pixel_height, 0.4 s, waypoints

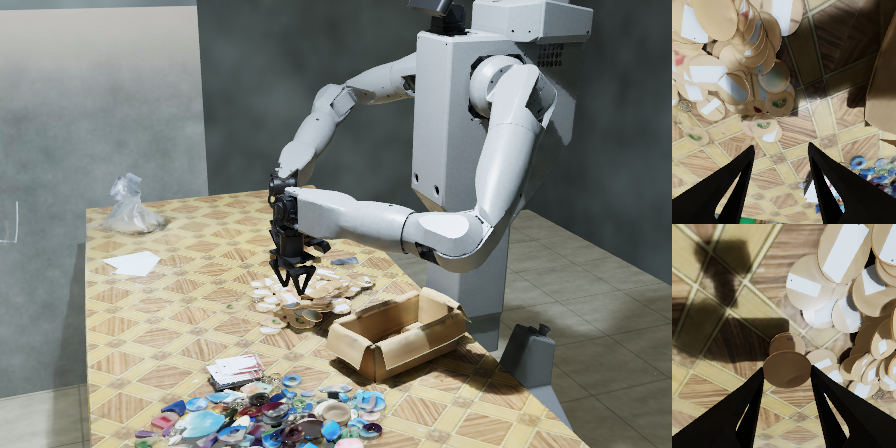R -154 837 2042, 0 100 1, 24 1 -97, 51. L -106 779 1684, 1 100 1, 62 0 -78, 60. Camera 894, 0 34 94, 100 0 0

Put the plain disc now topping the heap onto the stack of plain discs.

R284255053500500500489 L258280105500498501513
